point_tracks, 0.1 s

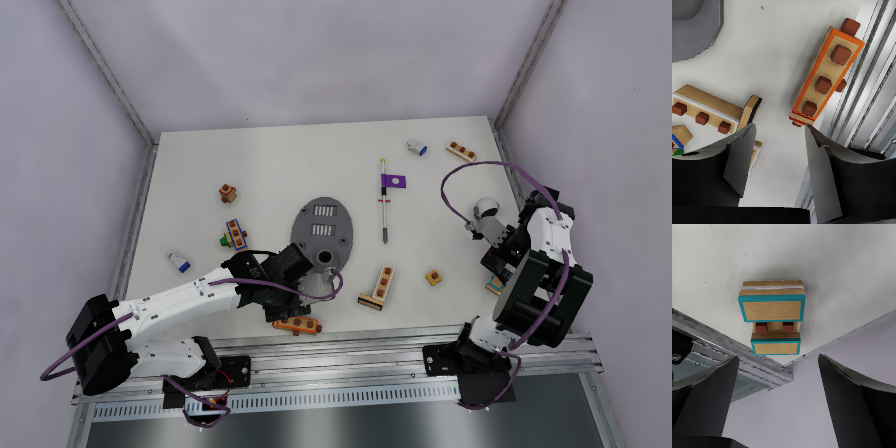R 442 124 961, 1 50 86, 65 -66 37, 84. L -126 185 923, 25 32 91, 17 91 -37, 51. Camera 974, -1 -51 -86
0: (537.5, 253.1, 0.857)
1: (506.0, 289.9, 0.941)
2: (526.5, 260.0, 0.980)
10: (260.8, 294.3, 0.813)
11: (284.1, 317.5, 0.910)
12: (280.7, 287.9, 0.936)

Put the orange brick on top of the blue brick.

0: (537.5, 253.1, 0.857)
1: (506.1, 289.9, 0.941)
2: (526.5, 260.0, 0.980)
10: (267.4, 294.2, 0.807)
11: (287.3, 325.9, 0.892)
12: (291.0, 295.3, 0.925)
